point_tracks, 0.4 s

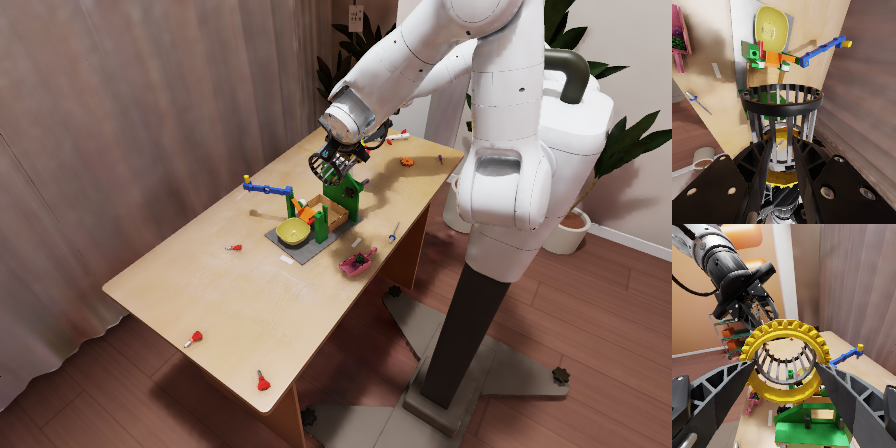R 44 -231 1071, -60 70 -40, -75 -30 60, 74. L 12 -192 994, -10 12 99, -76 -64 1, 24. Camera 856, 0 -72 -69
0: (375.8, 115.8, 1.119)
1: (365.1, 144.0, 1.043)
2: (339.1, 138.2, 1.099)
10: (346.5, 133.2, 0.876)
11: (334.4, 144.3, 0.995)
12: (347.3, 155.2, 0.994)

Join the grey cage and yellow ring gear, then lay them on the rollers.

0: (375.3, 117.0, 1.117)
1: (366.4, 145.9, 1.037)
2: (336.5, 138.9, 1.101)
10: (346.6, 133.1, 0.876)
11: (337.8, 147.1, 0.994)
12: (343.8, 152.1, 0.994)
